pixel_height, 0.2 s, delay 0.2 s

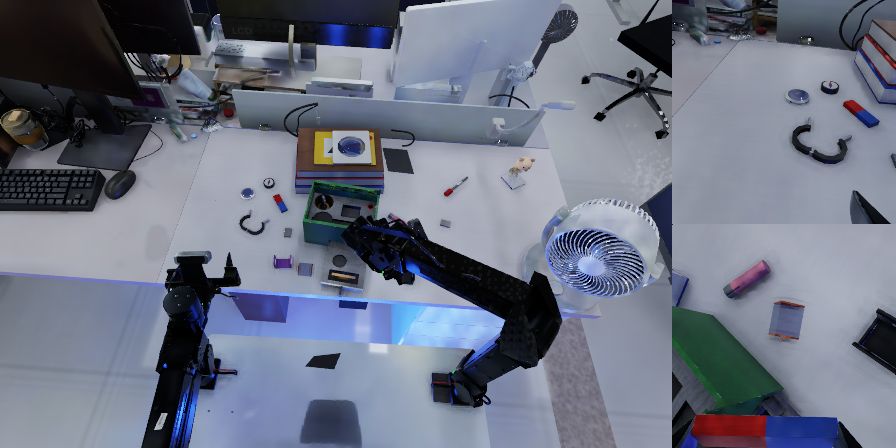R 144 795 423, 24 79 56, 43 43 -79, 64. L -286 814 395, -1 23 97, 100 -4 2, 88. Camera 932, 2 85 52, 100 -2 0

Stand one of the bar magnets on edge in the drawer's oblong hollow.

R374249133512476474489 L210258117
